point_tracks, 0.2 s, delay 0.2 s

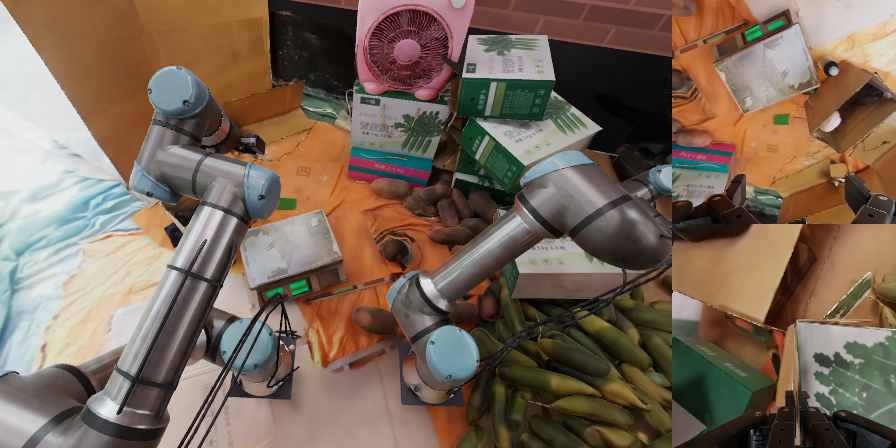R 854 -54 1192, 8 19 98, 9 98 -20, 5. L -229 -163 820, 0 9 100, -100 -6 1, 88. Camera 1211, 2 -54 -84
0: (615.8, 198.4, 1.074)
1: (590.1, 204.2, 1.194)
2: (591.9, 211.5, 1.189)
10: (219.7, 135.9, 0.700)
11: (213.6, 152.0, 0.820)
12: (260.1, 154.6, 0.819)

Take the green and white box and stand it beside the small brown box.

0: (647.0, 201.5, 0.965)
1: (615.6, 208.2, 1.084)
2: (617.2, 214.7, 1.080)
